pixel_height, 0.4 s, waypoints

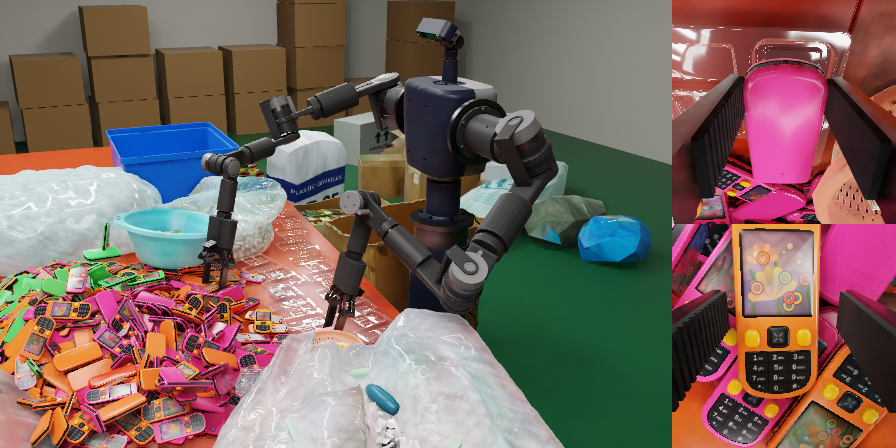R -348 823 1759, -17 96 -23, -80 0 60, 58. L -8 833 1514, -27 96 -12, 43 0 -90, 43. Camera 875, 0 34 94, 100 0 0

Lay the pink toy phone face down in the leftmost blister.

R213285048500500500501 L333330040500500500489
